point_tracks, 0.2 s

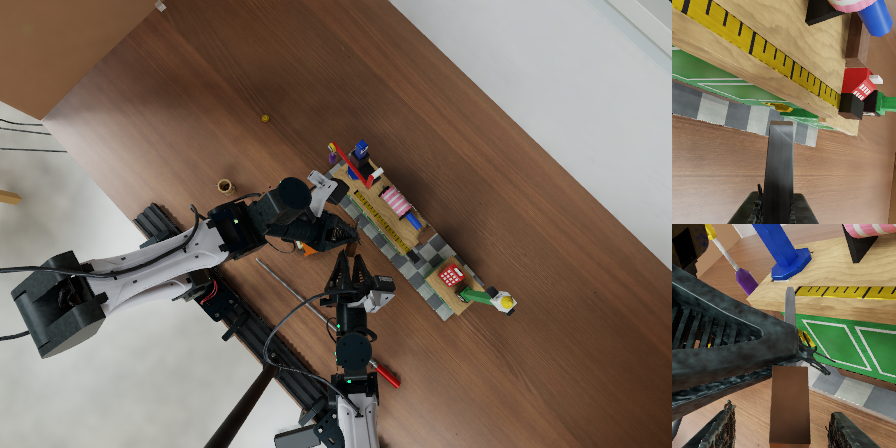R 27 68 772, -1 -95 32, 84 16 51, 35. L 28 20 773, 84 18 51, 47 21 -86, 11. Camera 911, -1 -11 -99
0: (351.6, 323.9, 0.734)
1: (338.0, 257.9, 0.758)
2: (361.8, 261.2, 0.786)
10: (294.4, 223.4, 0.712)
11: (354.5, 236.6, 0.759)
12: (346.4, 232.8, 0.786)

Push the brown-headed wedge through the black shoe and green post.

0: (353.0, 319.2, 0.737)
1: (339.7, 253.7, 0.763)
2: (363.7, 257.6, 0.791)
10: (294.4, 223.4, 0.712)
11: (353.0, 235.9, 0.764)
12: (347.8, 233.5, 0.781)
